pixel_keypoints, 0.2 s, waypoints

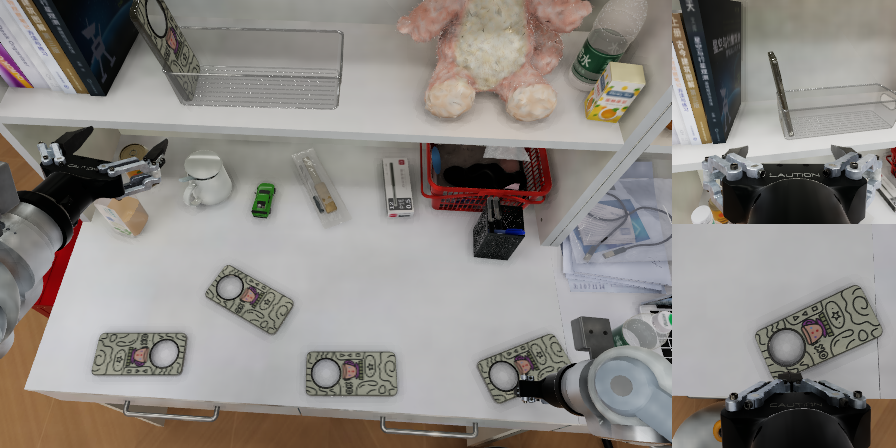R 308 287 839, -13 34 93, 99 13 9, 0. L -263 -114 627, 18 -61 77, 98 18 -9, 101. Camera 922, 0 -48 -88

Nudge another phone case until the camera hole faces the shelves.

R715736515670740512682742512 L240444500342378499250355500
